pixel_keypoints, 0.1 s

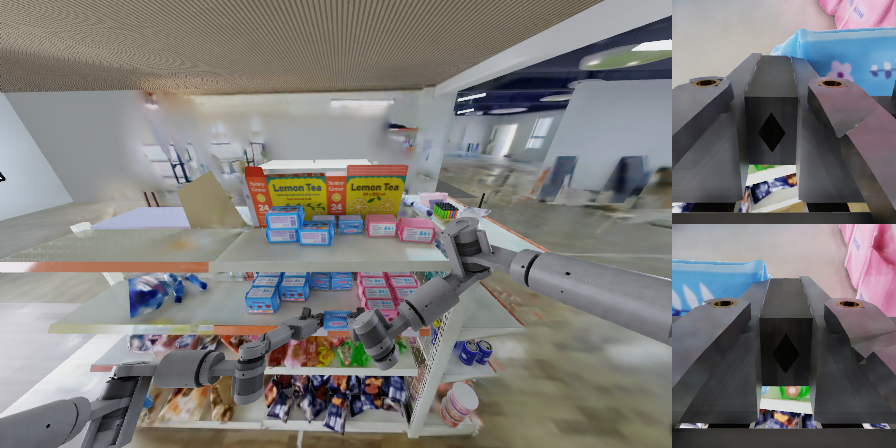R 73 366 747, -11 22 97, 99 2 11, 0. L -59 372 753, 41 21 89, 91 -10 -39, 0. Base. Camera 792, -1 -90 -43

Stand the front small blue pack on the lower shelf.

R524648514516639511521639510 L470649514488640511483640510 B500500500
